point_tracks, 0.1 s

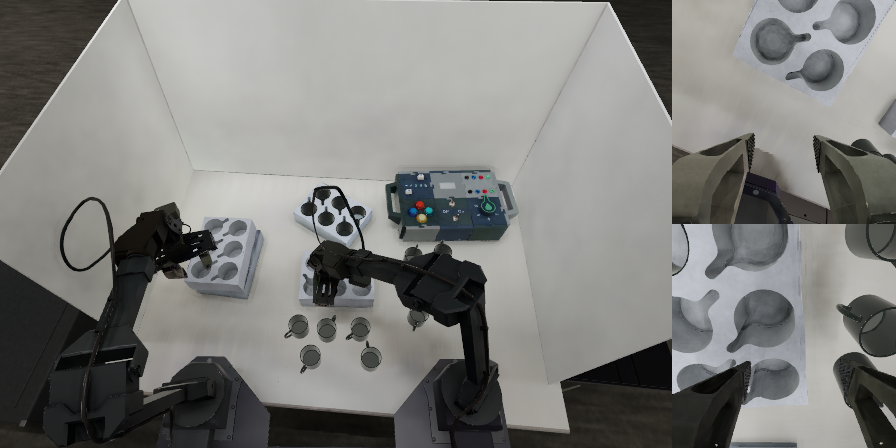R -27 175 986, 0 53 85, -11 84 -53, 67. L -332 108 868, 3 52 86, 92 -35 18, 46. Camera 1030, -2 -53 -85
0: (324.8, 270.1, 0.884)
1: (327.7, 274.3, 1.009)
2: (323.8, 304.7, 0.963)
10: (175.2, 246.2, 0.765)
11: (209.3, 264.7, 0.874)
12: (181.7, 275.2, 0.862)

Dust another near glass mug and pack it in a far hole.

0: (303.3, 293.8, 0.861)
1: (306.3, 294.7, 0.986)
2: (307.4, 327.1, 0.940)
10: (175.2, 246.3, 0.765)
11: (209.3, 264.7, 0.874)
12: (181.6, 275.1, 0.862)
